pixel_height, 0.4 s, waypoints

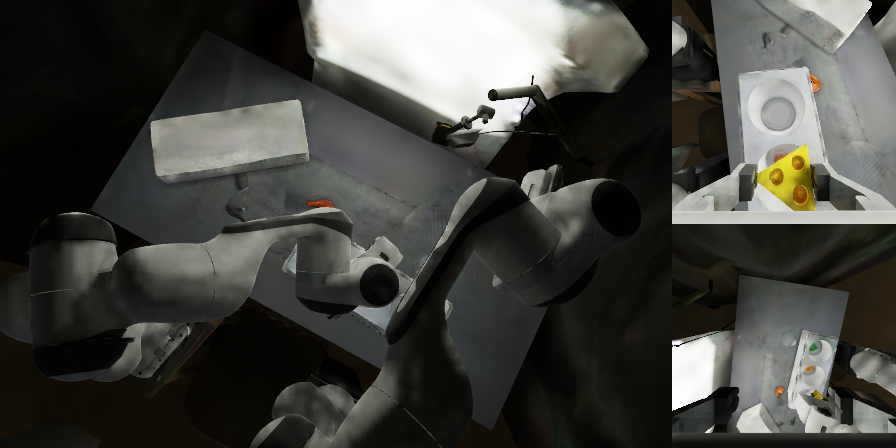R 293 865 140, -13 99 4, -34 0 -94, 77. L 40 1123 92, -12 98 13, 65 -3 76, 44. Camera 1340, 0 98 18, 100 0 0

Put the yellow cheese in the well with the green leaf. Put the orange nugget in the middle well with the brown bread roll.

R501233483501498505501 L386295200490524495495
